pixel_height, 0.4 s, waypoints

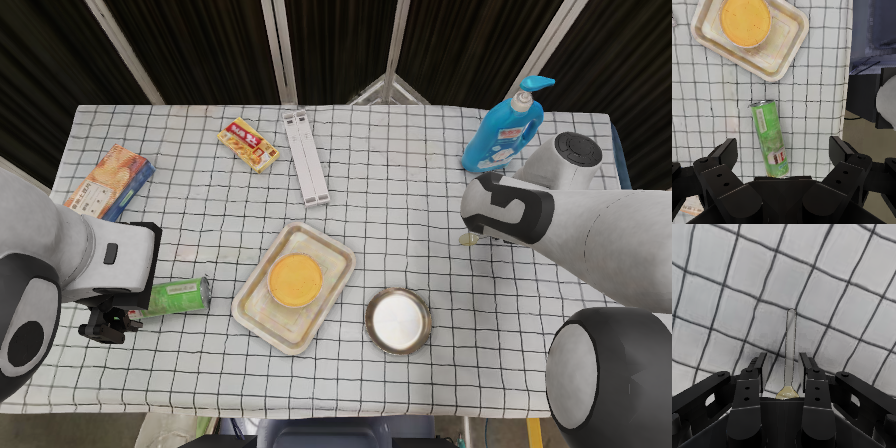R 357 829 307, 1 100 0, 31 0 -95, 30. L -272 555 108, 1 100 -1, -2 -1 -100, 85. Camera 863, 0 94 35, 100 0 0

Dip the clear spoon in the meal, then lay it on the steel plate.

R491232018500504501501
